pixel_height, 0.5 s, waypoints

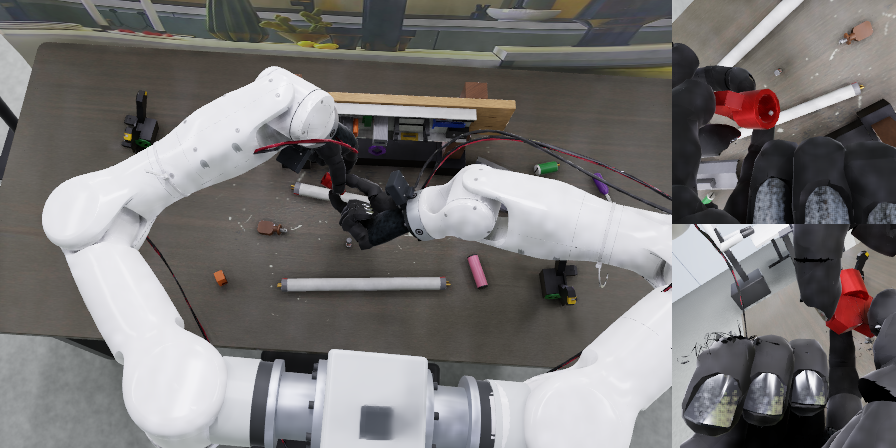R 20 961 415, -54 15 83, 63 -59 52, 21, tips 6 -143 200, 6 -166 193, 2 -128 109, 15 -127 98, 24 -125 89. L 9 954 417, 23 68 -70, 2 71 70, 35, tips -18 135 194, -10 177 189, -18 123 105, -6 123 92, 0 126 80. Camera 1253, 1 94 34, 100 -1 0

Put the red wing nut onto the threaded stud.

R339185292502500499497t499501500i500499500 L334184300500500500465t500500500i500500500r500500500
